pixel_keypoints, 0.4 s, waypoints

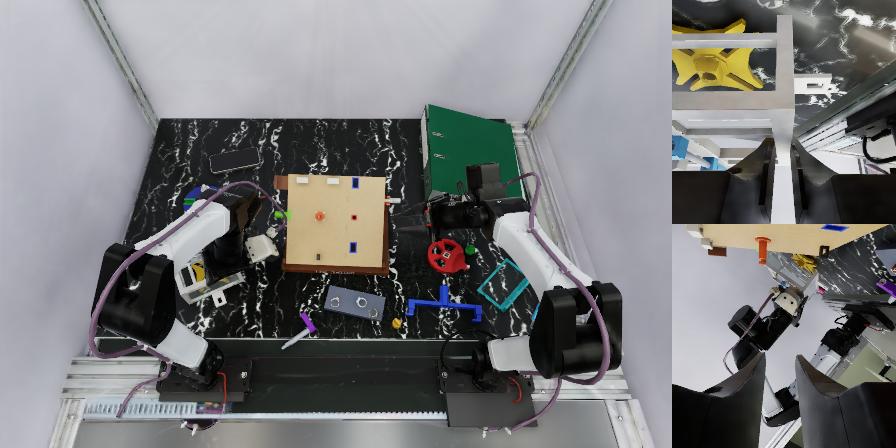R 134 -3 883, -78 6 62, 18 97 14, 24. L -281 125 946, -22 59 78, 44 77 -46, 12. Camera 968, -1 -51 -86

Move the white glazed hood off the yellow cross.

R616493500561485501564511500 L377536497379584500377574494
